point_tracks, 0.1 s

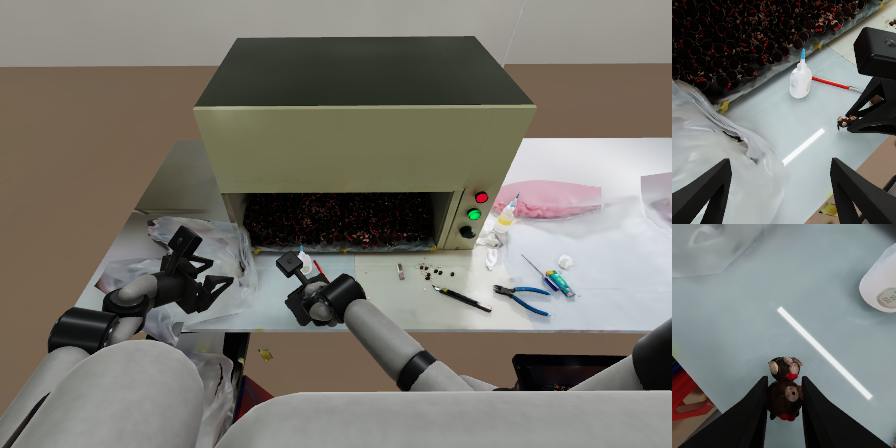R -86 177 766, -43 25 87, 71 -50 50, 21. L -236 98 663, 54 -11 84, 77 47 -43, 63. Base. Camera 717, -1 -69 -72
0: (319.0, 297.7, 0.662)
1: (292.1, 306.4, 0.756)
2: (305.5, 295.4, 0.776)
10: (158.9, 289.1, 0.562)
11: (231.1, 284.2, 0.645)
12: (205.4, 262.2, 0.681)
base: (0.000, 0.000, 0.000)

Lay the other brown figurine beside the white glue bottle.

0: (316.4, 301.4, 0.666)
1: (290.7, 309.0, 0.760)
2: (302.0, 299.4, 0.778)
10: (158.8, 289.0, 0.562)
11: (231.2, 284.2, 0.645)
12: (205.2, 261.8, 0.681)
